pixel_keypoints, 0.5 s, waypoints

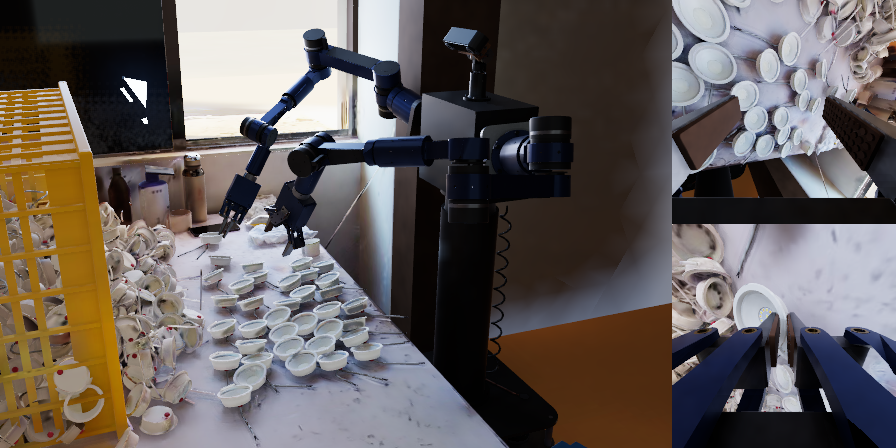R -346 25 2152, -44 90 -1, 86 42 30, 7. L -146 46 1737, -36 65 67, -57 -72 39, 74. Camera 845, 0 -94 -34

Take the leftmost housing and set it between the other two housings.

R407457510386507511392510509 L457480500430505501453550499
